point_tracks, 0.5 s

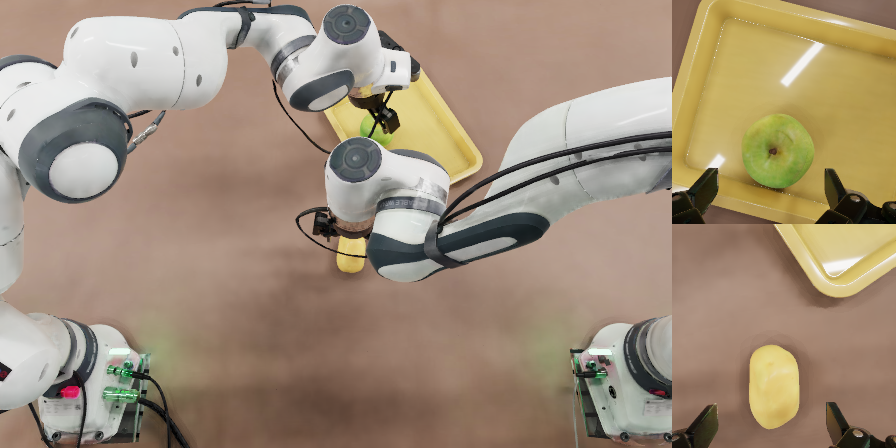R 35 33 985, 3 35 94, 99 8 -6, 84. L 81 -230 1071, 18 21 96, 67 69 -28, 84. Camera 1029, -2 -35 -94
0: (353.9, 219.2, 0.872)
1: (327.5, 238.4, 0.988)
2: (379.6, 242.9, 0.982)
10: (366.5, 92.2, 0.956)
11: (390.1, 133.3, 1.057)
12: (357.1, 103.2, 1.086)

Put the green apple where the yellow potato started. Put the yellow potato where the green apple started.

0: (353.9, 219.2, 0.872)
1: (327.5, 238.5, 0.988)
2: (379.5, 243.0, 0.981)
10: (367.3, 92.4, 0.963)
11: (390.1, 134.0, 1.064)
12: (357.7, 103.7, 1.093)
